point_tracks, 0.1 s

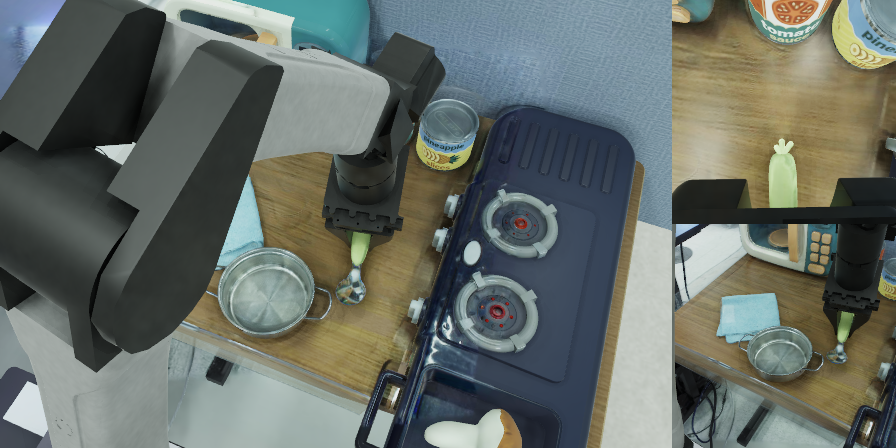R 26 20 678, 6 27 96, 98 17 -10, 18. Camera 603, 0 -53 -85
0: (357.5, 210.9, 0.563)
1: (343.2, 239.2, 0.680)
2: (376.5, 245.1, 0.676)

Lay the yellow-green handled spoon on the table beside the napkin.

0: (363.9, 209.1, 0.561)
1: (352.2, 237.1, 0.678)
2: (379.4, 241.9, 0.675)
